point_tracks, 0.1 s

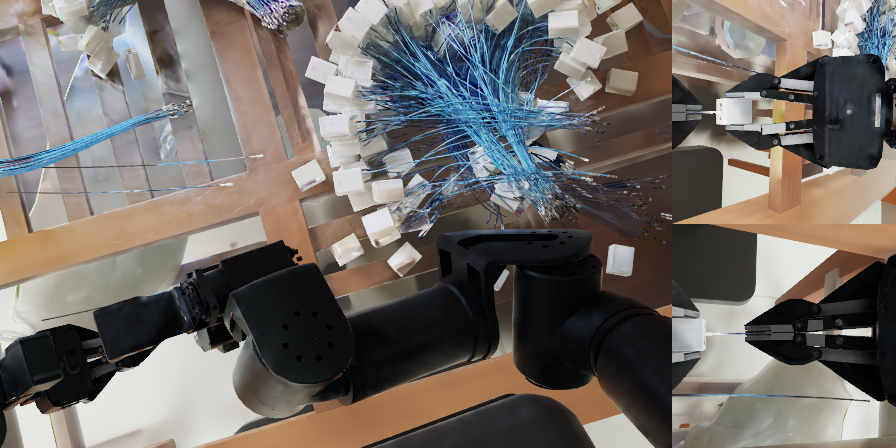R -150 111 883, -32 28 90, -35 -92 16, 24. L -216 135 872, 77 -18 61, 35 92 -16, 1. Camera 909, 0 -17 -98
0: (224.3, 301.3, 0.775)
1: (209.9, 340.2, 0.880)
2: (197.5, 303.2, 0.887)
10: (35.4, 376.4, 0.799)
11: (146.0, 352.8, 0.871)
12: (140.4, 335.2, 0.874)

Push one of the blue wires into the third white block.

0: (224.8, 301.9, 0.776)
1: (207.6, 330.7, 0.883)
2: (202.0, 314.1, 0.887)
10: (36.8, 375.3, 0.800)
11: (146.9, 351.5, 0.872)
12: (141.4, 334.6, 0.875)
